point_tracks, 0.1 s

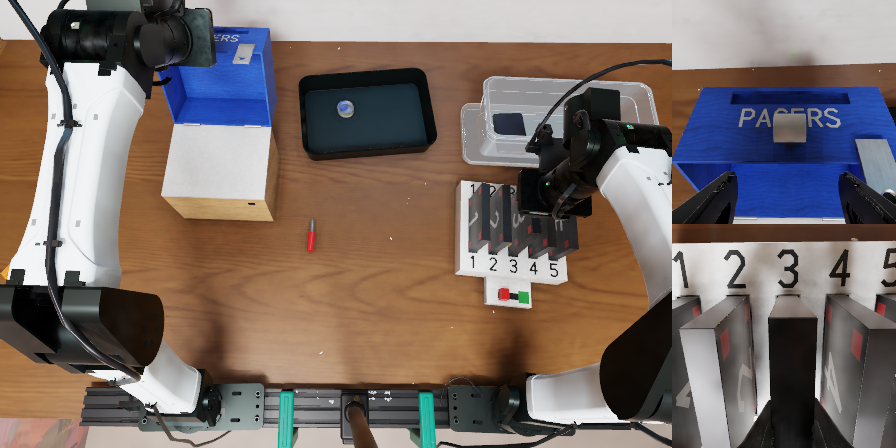R 326 -27 711, 2 23 97, 99 10 -4, 14. L -203 -266 598, 2 -44 90, 100 4 -1, 49. Camera 786, 0 -32 -95
0: (567.4, 185.0, 0.594)
1: (520.6, 207.1, 0.711)
2: (541.0, 209.1, 0.710)
10: (157.8, 39.3, 0.490)
11: (216.3, 35.9, 0.597)
12: (167.4, 34.3, 0.598)

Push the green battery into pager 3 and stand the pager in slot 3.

0: (565.1, 187.3, 0.598)
1: (522.9, 207.4, 0.715)
2: (535.0, 208.6, 0.715)
10: (157.7, 39.5, 0.490)
11: (216.6, 36.1, 0.598)
12: (167.0, 34.5, 0.598)
